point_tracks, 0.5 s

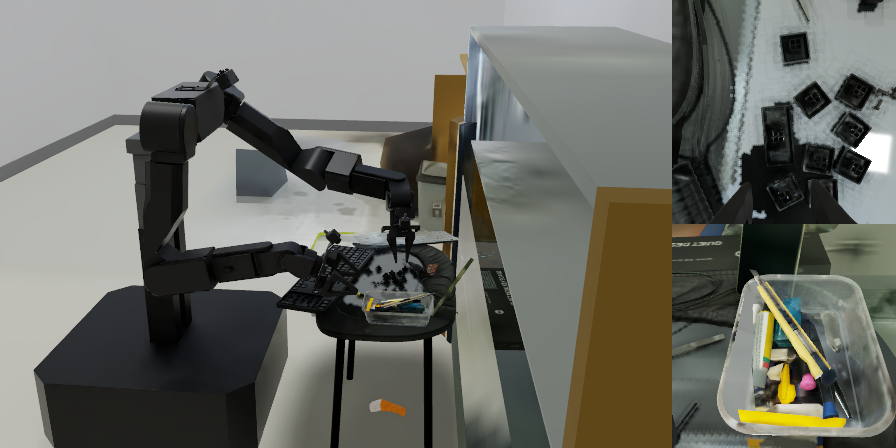R 45 140 1697, 93 36 3, -10 35 -93, 99. L 181 96 1924, 2 100 -10, -100 2 -3, 26. Camera 802, 0 -94 -34
0: (308.6, 263.8, 1.693)
1: (356.2, 271.5, 1.753)
2: (352.5, 292.1, 1.642)
10: (400.1, 215.7, 1.935)
11: (393.1, 259.0, 1.923)
12: (409.7, 258.6, 1.924)

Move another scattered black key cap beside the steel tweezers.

0: (308.2, 264.5, 1.694)
1: (355.8, 272.2, 1.754)
2: (352.1, 292.8, 1.643)
10: (400.9, 215.3, 1.960)
11: (393.5, 257.9, 1.947)
12: (410.3, 257.7, 1.948)
